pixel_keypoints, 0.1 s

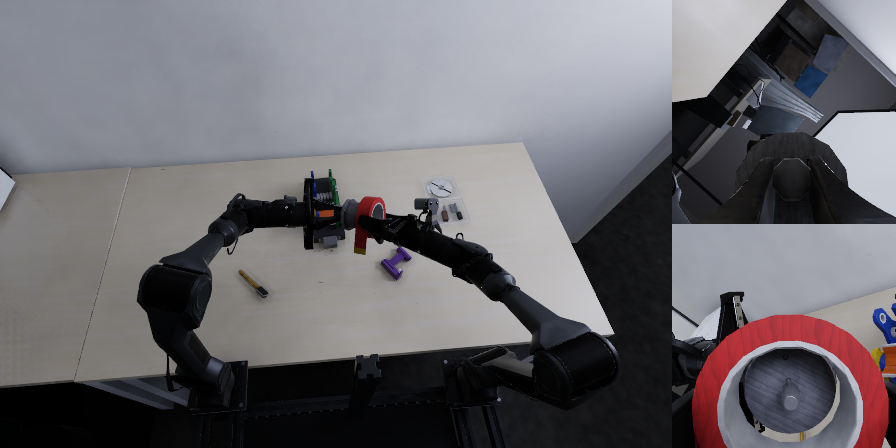R 84 -11 843, -82 -38 44, 50 -8 86, 92. L 6 -26 886, 97 -4 26, 3 -97 -23, 19. Camera 1005, -1 -54 -84

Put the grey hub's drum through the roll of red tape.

R586525501530494523543491481 L451486500503477503502490498
